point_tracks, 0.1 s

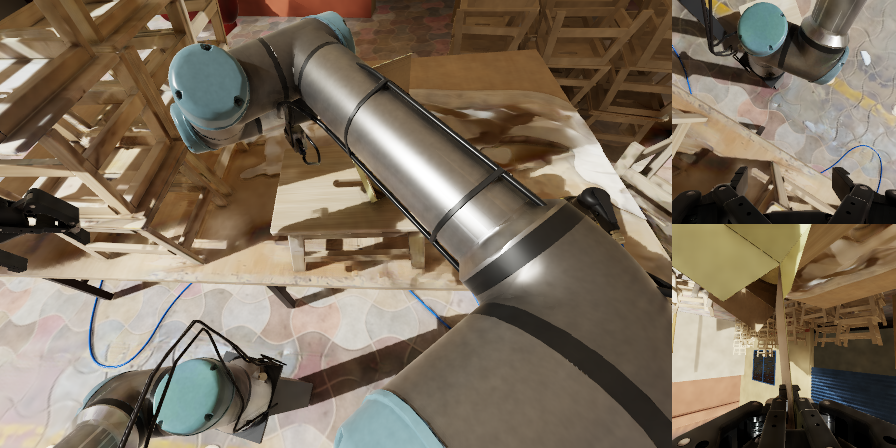R 60 -259 476, 88 -39 27, -47 -70 54, 6. L -435 44 417, 8 50 86, -88 44 -17, 88. Camera 750, -10 -53 -84
0: (308.4, 96.0, 0.444)
1: (373.7, 81.7, 0.468)
2: (365.8, 75.7, 0.483)
10: (-42.5, 211.0, 0.314)
11: (20.6, 268.4, 0.408)
12: (93.5, 236.8, 0.427)

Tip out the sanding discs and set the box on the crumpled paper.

0: (313.5, 82.7, 0.393)
1: (387.5, 65.8, 0.414)
2: (378.1, 58.8, 0.428)
10: (-42.5, 210.8, 0.314)
11: (20.6, 268.3, 0.408)
12: (93.5, 236.7, 0.427)
